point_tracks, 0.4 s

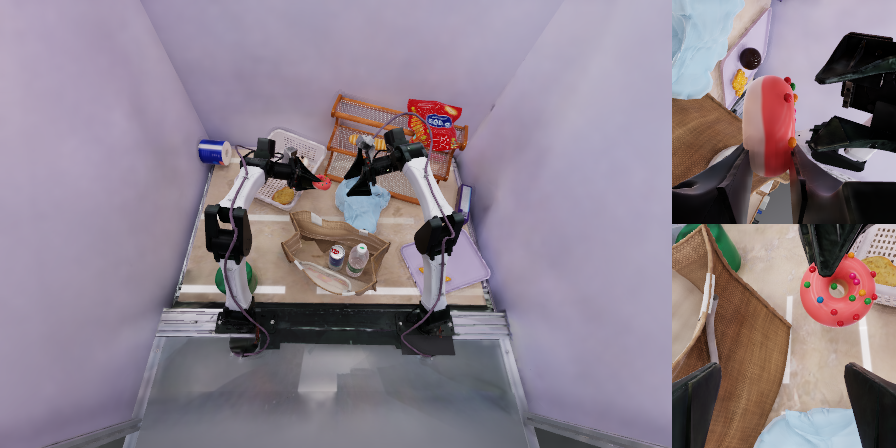R 41 -134 872, -97 22 12, -7 -71 70, 85. L -71 -145 915, 90 5 42, 35 -65 -68, 21. Camera 967, 5 -45 -89
0: (384.3, 174.6, 0.858)
1: (350.2, 193.5, 0.836)
2: (346.8, 174.2, 0.909)
10: (281.1, 178.0, 0.864)
11: (317.3, 177.7, 0.901)
12: (313.7, 186.7, 0.929)

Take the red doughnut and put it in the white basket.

0: (384.2, 177.3, 0.877)
1: (350.8, 195.4, 0.852)
2: (347.6, 177.7, 0.930)
10: (266.9, 171.3, 0.885)
11: (300.8, 173.5, 0.942)
12: (298.6, 177.7, 0.957)
